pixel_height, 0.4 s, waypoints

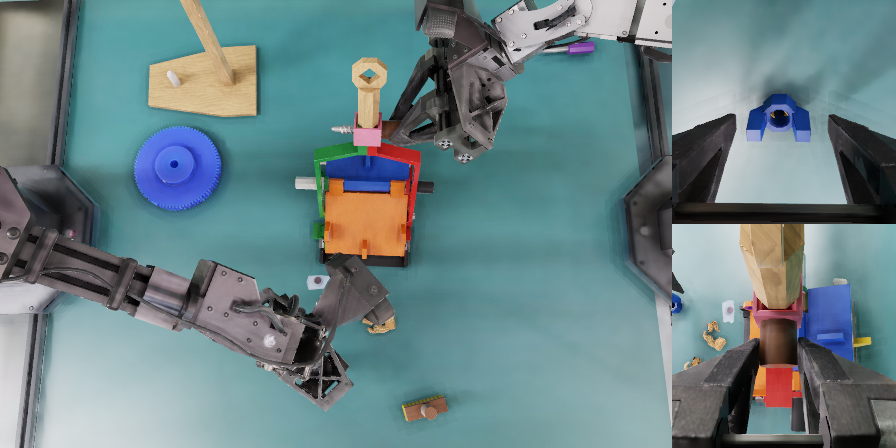R 41 598 244, -71 67 -21, 3 33 94, 19. L -79 768 10, 0 100 0, 67 0 -74, 49. Camera 792, -4 97 22, 100 5 0

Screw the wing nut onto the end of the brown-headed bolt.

R399127194500500500481 L302348024500500500459
